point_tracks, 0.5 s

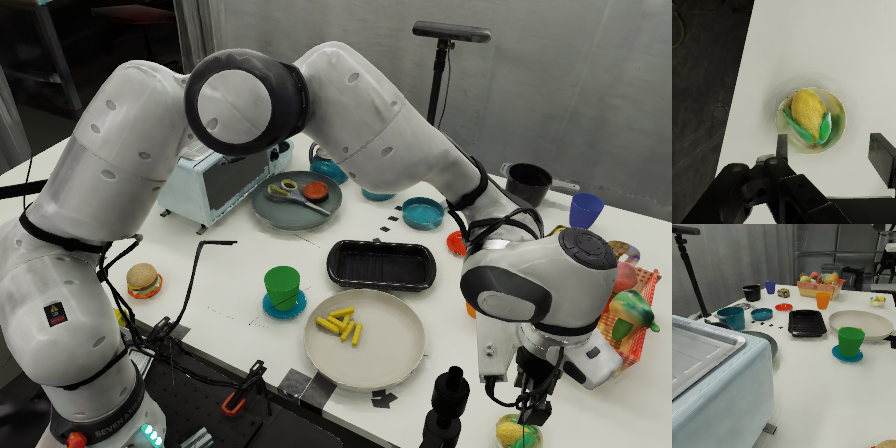R 300 286 834, 1 75 66, 18 -65 74, 61. Camera 891, 0 -76 -64
0: (541.6, 358.5, 0.755)
1: (525.1, 425.5, 0.804)
2: (520.5, 379.9, 0.864)

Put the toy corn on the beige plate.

0: (544.8, 361.7, 0.760)
1: (529.0, 429.7, 0.806)
2: (522.0, 384.0, 0.868)
